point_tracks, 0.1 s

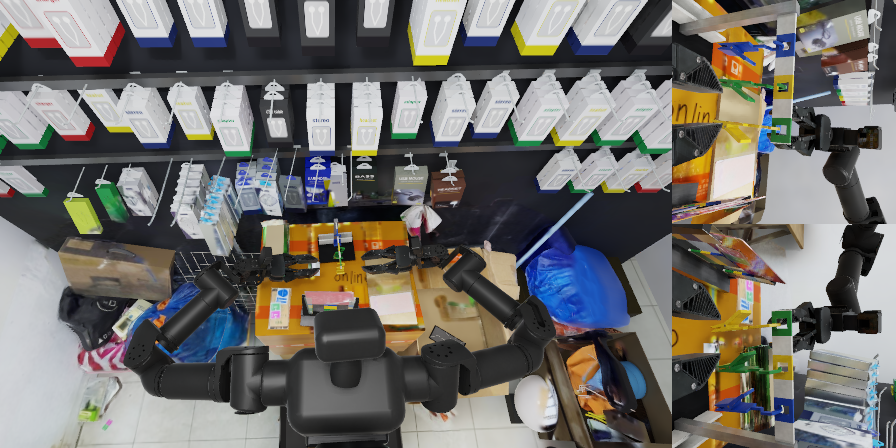R 98 128 1217, -97 14 22, -1 -88 48, 32. L -71 141 1209, 95 -3 32, 19 86 -47, 30. Camera 1275, 0 -48 -88
0: (400.1, 257.5, 1.191)
1: (365.2, 268.6, 1.205)
2: (364.4, 254.6, 1.230)
10: (280.0, 267.9, 1.171)
11: (316.4, 272.3, 1.197)
12: (314.1, 258.8, 1.221)

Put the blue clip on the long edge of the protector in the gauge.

0: (398.0, 254.1, 1.201)
1: (363.6, 265.7, 1.213)
2: (362.6, 251.9, 1.238)
10: (280.0, 267.9, 1.171)
11: (316.4, 272.4, 1.197)
12: (314.0, 258.6, 1.221)
